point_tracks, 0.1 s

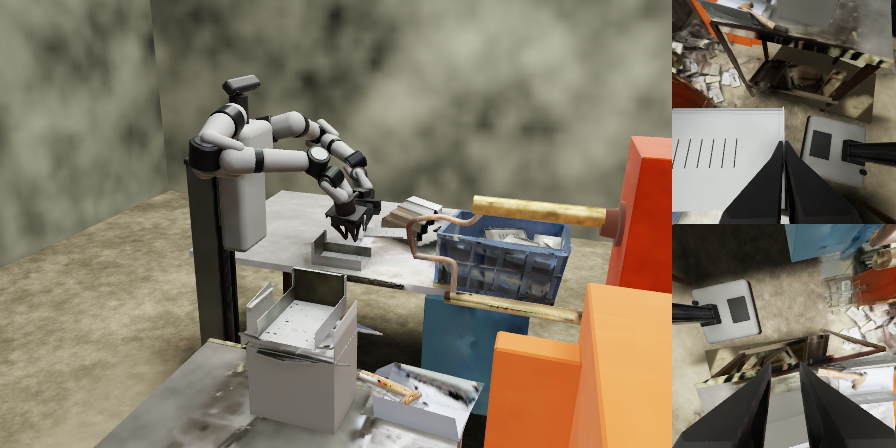R 42 36 1665, 16 80 58, 86 18 -49, 27. L 94 12 1948, -7 92 -39, -99 -3 10, 2. Camera 938, 0 -94 -34
0: (344.3, 201.7, 1.596)
1: (343.5, 235.2, 1.677)
2: (358.2, 238.4, 1.654)
10: (366.4, 195.0, 1.995)
11: (361.3, 227.6, 1.949)
12: (368.0, 227.8, 1.947)

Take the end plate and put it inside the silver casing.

0: (351.1, 202.4, 1.622)
1: (350.6, 235.4, 1.703)
2: (365.1, 238.5, 1.679)
10: (362.9, 196.8, 1.971)
11: (354.6, 229.6, 1.928)
12: (360.6, 230.1, 1.924)
